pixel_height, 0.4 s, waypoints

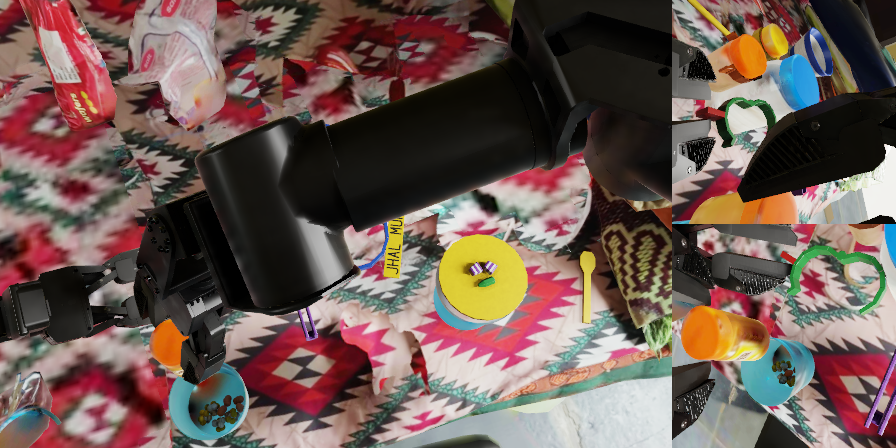R -182 672 111, -33 91 -26, 61 0 -79, 51. L -201 738 204, 82 44 37, 28 25 -93, 18. Camera 865, 0 94 35, 100 0 0

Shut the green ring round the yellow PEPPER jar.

R182332173500494500459 L175270128500510500501
